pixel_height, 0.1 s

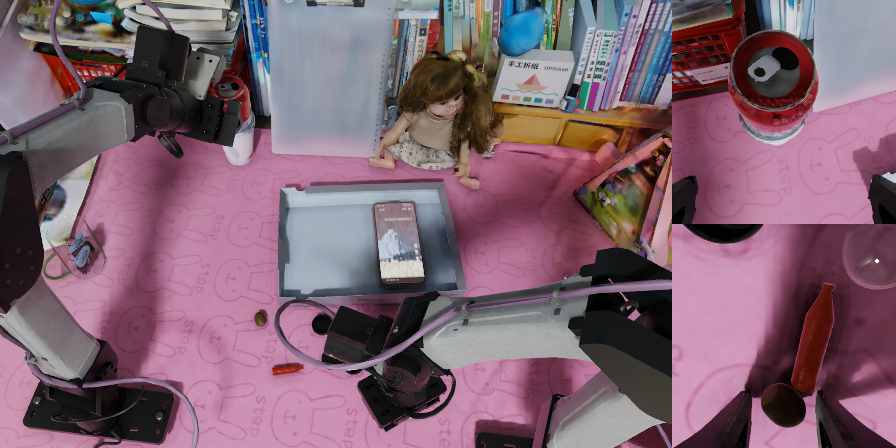R 86 821 264, -1 100 0, 88 1 47, 33. L -201 651 677, 22 72 66, 95 1 -32, 89. Camera 834, 0 81 58, 100 0 0

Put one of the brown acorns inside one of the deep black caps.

R396408014500500500501 L215102192509496496501
